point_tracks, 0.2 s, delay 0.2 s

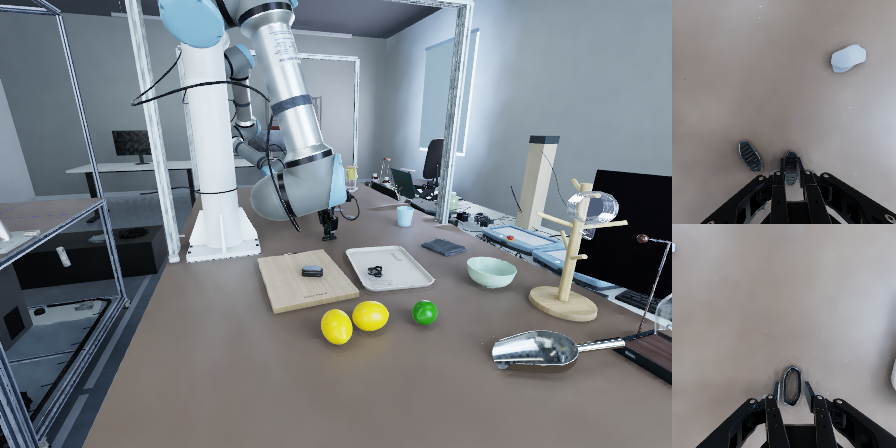R -28 43 1312, 7 94 34, 47 27 -84, 43. L -175 -74 1708, 0 95 30, 68 22 -70, 21. Camera 464, 0 -95 -31
0: (327.0, 206.8, 1.271)
1: (326.0, 232.2, 1.338)
2: (332.7, 236.7, 1.286)
10: (302.9, 188.4, 1.672)
11: (306.0, 211.1, 1.694)
12: (301.3, 209.6, 1.722)

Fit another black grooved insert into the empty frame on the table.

0: (314.3, 211.2, 1.251)
1: (324.1, 232.2, 1.334)
2: (330.5, 236.6, 1.281)
10: (302.9, 188.4, 1.672)
11: (304.8, 210.7, 1.701)
12: (302.5, 210.0, 1.715)
